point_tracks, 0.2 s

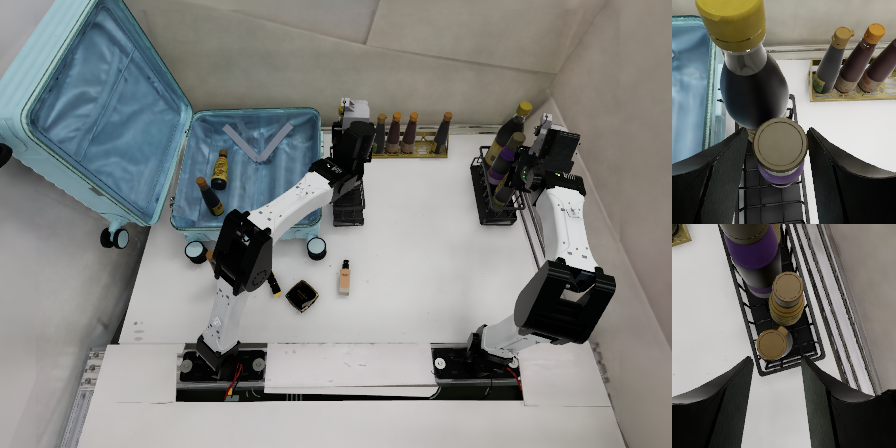R 462 -114 925, 23 -31 92, 96 25 -15, 41. L 42 -216 968, 5 -67 74, 100 4 -3, 49. Camera 953, -1 -50 -87
0: (531.5, 189.9, 0.814)
1: (506.6, 176.2, 0.929)
2: (531.3, 181.9, 0.920)
10: (351.0, 167.6, 0.880)
11: (364.9, 142.8, 0.967)
12: (338.9, 141.8, 0.969)

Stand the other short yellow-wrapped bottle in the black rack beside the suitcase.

0: (540.2, 185.1, 0.768)
1: (513.3, 170.3, 0.882)
2: (539.5, 176.3, 0.873)
10: (348.6, 167.7, 0.821)
11: (363.5, 140.9, 0.908)
12: (335.8, 139.9, 0.910)
